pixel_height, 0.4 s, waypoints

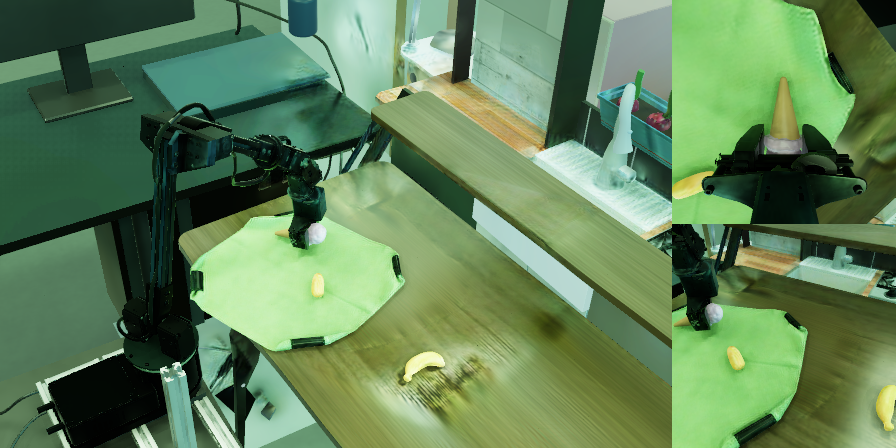R -47 888 1114, 9 98 16, 32 -18 93, 40. Camera 918, 0 62 79, 100 0 0

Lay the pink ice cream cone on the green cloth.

R306235025499500501516
